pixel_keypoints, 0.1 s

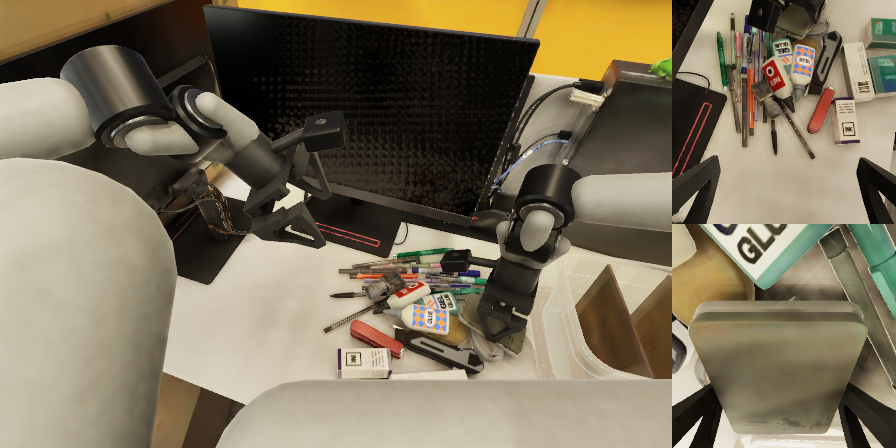R 270 165 557, -3 85 52, 55 -42 72, 69. L -21 -11 442, 64 56 52, -6 71 -70, 89. Base. Camera 538, 0 -69 -72

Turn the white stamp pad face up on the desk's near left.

R682562500654670504665624496 L415397500480534500488448500 B500500500
